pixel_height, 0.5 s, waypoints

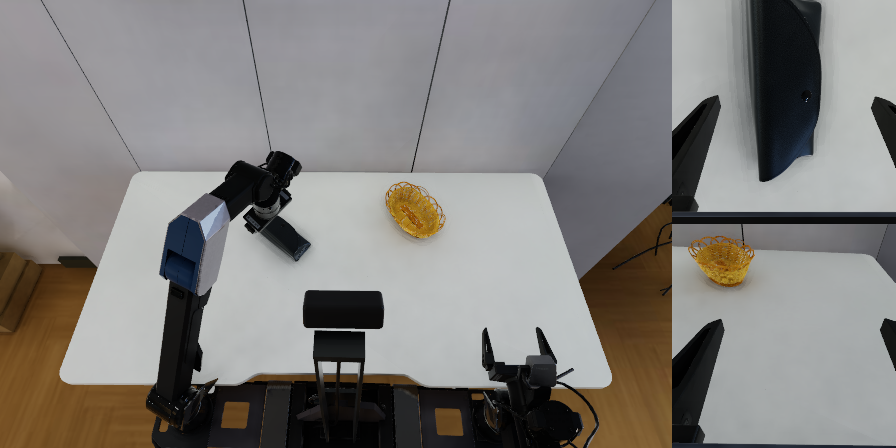R 338 777 270, 2 2 100, 100 -4 -2, 97. L -162 816 579, -10 92 39, 68 -22 70, 97. Camera 916, 0 83 56, 100 0 0

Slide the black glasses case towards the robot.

L274218081497498502500
